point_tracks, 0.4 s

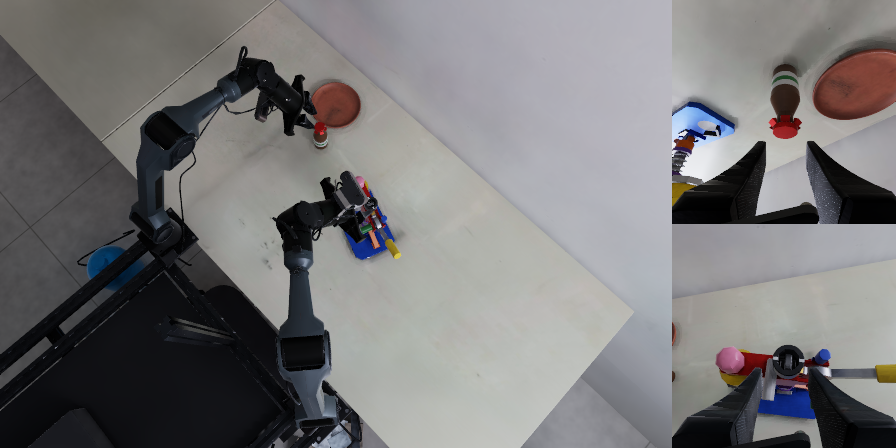R 58 -43 1164, 62 -16 77, 50 84 -23, 42. L -69 -279 1315, 51 31 80, 15 -95 27, 37. Camera 1337, 0 -27 -96
0: (328.7, 212.8, 1.072)
1: (354.4, 194.6, 1.171)
2: (367.8, 216.5, 1.157)
10: (282.4, 94.6, 1.219)
11: (311.4, 108.7, 1.323)
12: (307.8, 127.9, 1.308)

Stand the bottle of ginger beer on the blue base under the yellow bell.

0: (328.5, 212.8, 1.072)
1: (354.3, 194.8, 1.171)
2: (367.6, 216.3, 1.158)
10: (281.8, 94.1, 1.217)
11: (311.2, 108.0, 1.321)
12: (307.5, 127.6, 1.305)
